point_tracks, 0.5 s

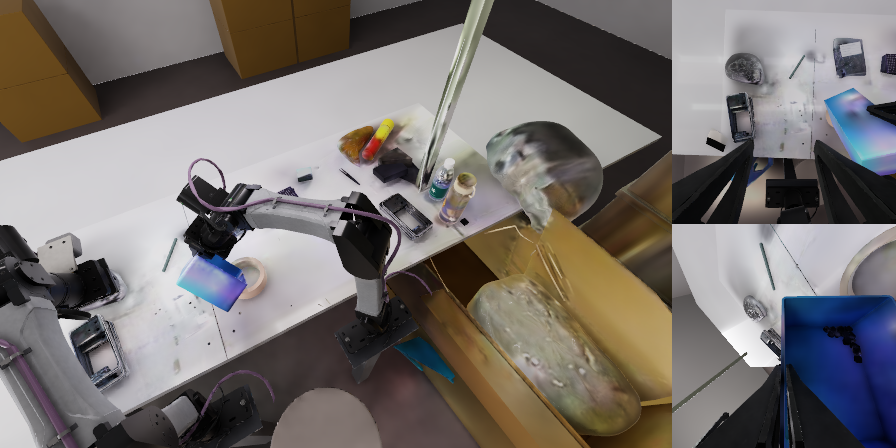R -330 70 738, -64 49 59, 75 56 35, 5. L -462 123 593, -22 15 96, 87 -42 27, 60. Camera 873, 0 -57 -82
0: (218.7, 228.9, 0.667)
1: (193.1, 250.4, 0.734)
2: (202.4, 255.8, 0.742)
10: (54.4, 291.5, 0.477)
11: (117.4, 278.2, 0.603)
12: (72.6, 298.0, 0.582)

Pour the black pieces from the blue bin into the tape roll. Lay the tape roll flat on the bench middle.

0: (215.8, 228.9, 0.664)
1: (189.4, 251.3, 0.728)
2: (197.1, 255.8, 0.735)
10: (53.9, 291.0, 0.477)
11: (116.8, 277.5, 0.603)
12: (72.0, 297.1, 0.582)
